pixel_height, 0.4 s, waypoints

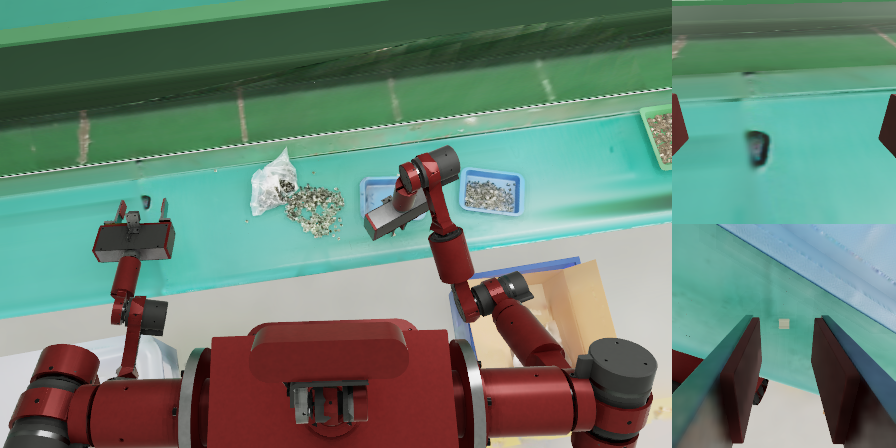R 138 1244 427, 1 100 -1, 87 0 50, 24. L -455 1209 469, -5 37 93, 100 0 5, 92. Camera 1289, 0 94 33, 100 0 0

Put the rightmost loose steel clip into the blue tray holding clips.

R396232028500500500499 L144206080
